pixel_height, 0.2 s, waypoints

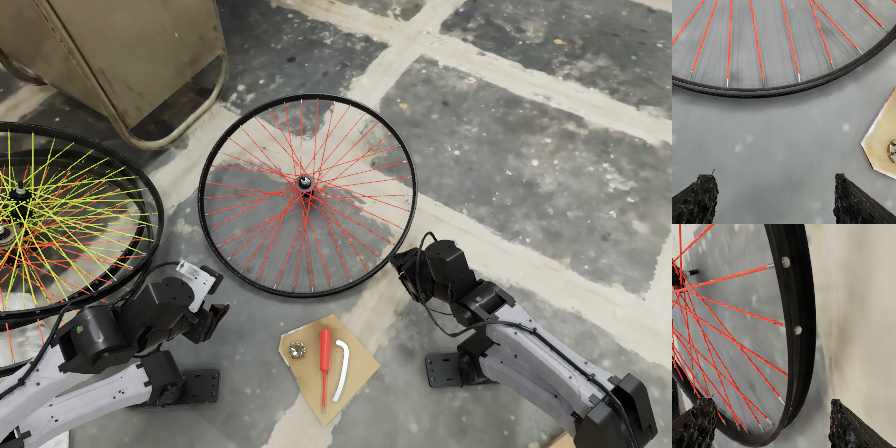R 128 859 377, -50 65 57, 46 76 -47, 56. L -254 778 270, 34 77 54, 85 0 -53, 58. Camera 959, -1 87 50, 100 2 0

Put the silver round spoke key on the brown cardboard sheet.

R396267117500495505501 L213302181501500500501
